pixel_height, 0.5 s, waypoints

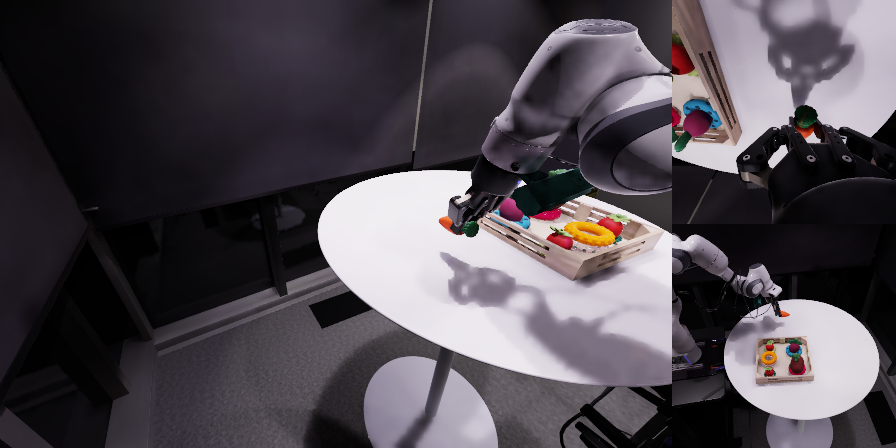R 255 285 484, -11 94 32, -91 4 -41, 36. Camera 378, -1 49 87, 100 3 0

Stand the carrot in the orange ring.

R522192162471468460464
